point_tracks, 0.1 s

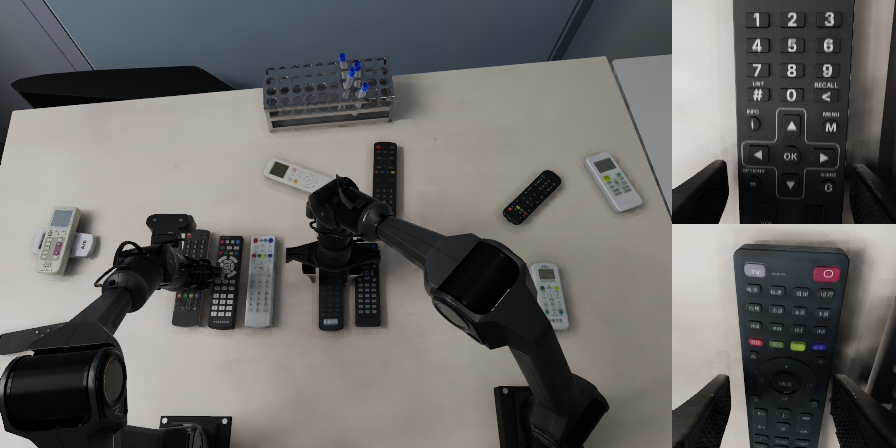R -10 95 894, -7 57 82, 100 3 7, 55. L -277 102 909, 4 24 97, 100 0 -4, 59. Camera 886, -4 -40 -92
0: (335.3, 240.0, 0.796)
1: (310.3, 274.5, 0.891)
2: (350.8, 275.4, 0.896)
10: (165.8, 267.9, 0.793)
11: (210.5, 277.9, 0.908)
12: (169.3, 277.6, 0.911)

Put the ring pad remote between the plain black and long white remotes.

0: (351.7, 230.8, 0.755)
1: (321.7, 265.9, 0.851)
2: (363.8, 266.3, 0.860)
10: (147.0, 255.8, 0.746)
11: (197.3, 266.8, 0.860)
12: (154.2, 267.4, 0.864)
